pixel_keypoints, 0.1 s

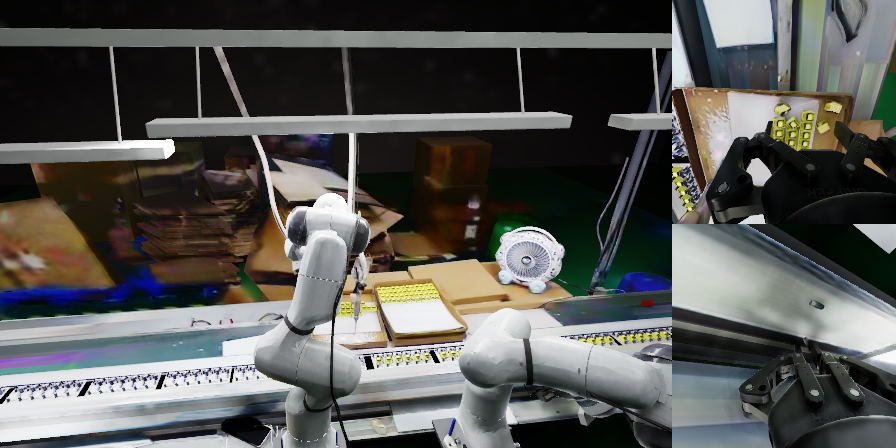R 730 613 1365, -33 52 79, -85 21 -49, 20. L -71 288 1559, 0 92 39, -13 -39 91, 88. Camera 1124, 0 -92 -40

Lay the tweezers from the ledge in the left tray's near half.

R727745498703751496699756500 L482566500482593500484615500
